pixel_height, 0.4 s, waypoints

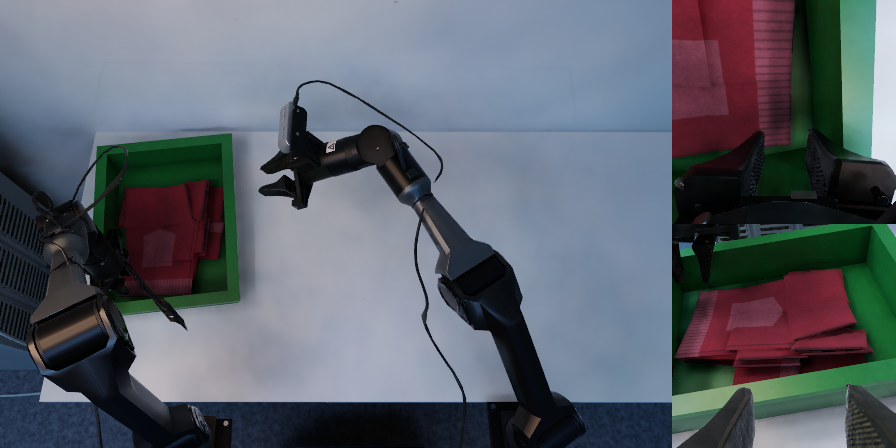R -121 852 414, -86 51 -3, 1 8 100, 37. L -407 993 266, 6 99 -14, -1 -14 -99, 29. Camera 1063, 0 93 36, 100 0 0

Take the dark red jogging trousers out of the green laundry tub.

R267179211500500500499 L132289025500500501501
